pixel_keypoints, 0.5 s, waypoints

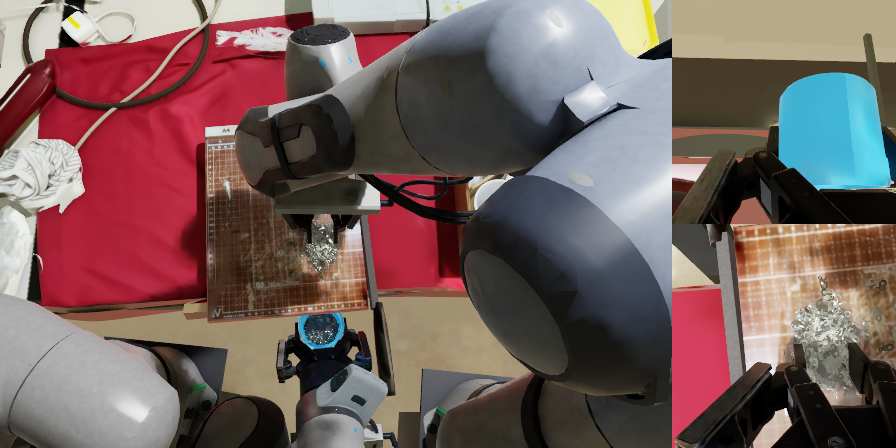R -21 18 887, -1 68 73, -100 0 -2, 36. L -24 165 913, -8 -50 86, -99 10 -3, 72. Camera 907, 0 -32 -95

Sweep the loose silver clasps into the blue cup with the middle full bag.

R485466485493548486480548487 L490733500469654501501649499
